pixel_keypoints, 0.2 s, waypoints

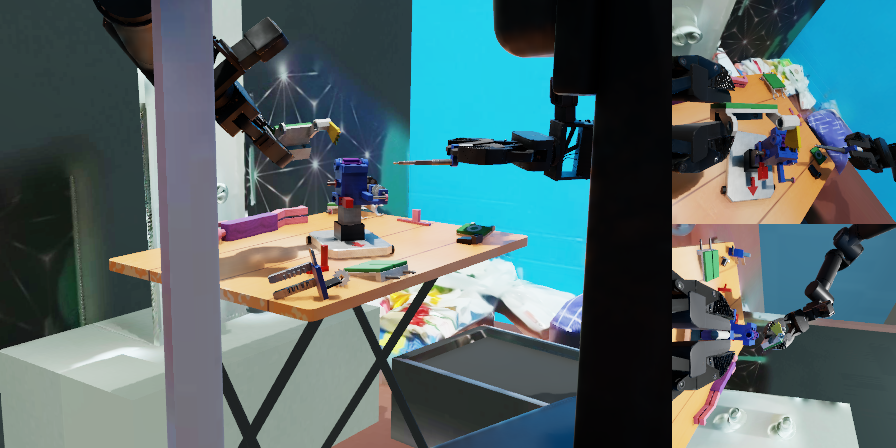R 199 -121 1407, -96 2 -28, -27 -30 91, 11. L -90 -117 1337, 47 41 78, 46 65 -61, 20. Camera 311, 0 -98 -20

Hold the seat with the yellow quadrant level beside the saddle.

R685391500623393503617389496 L419317502460367514456352502
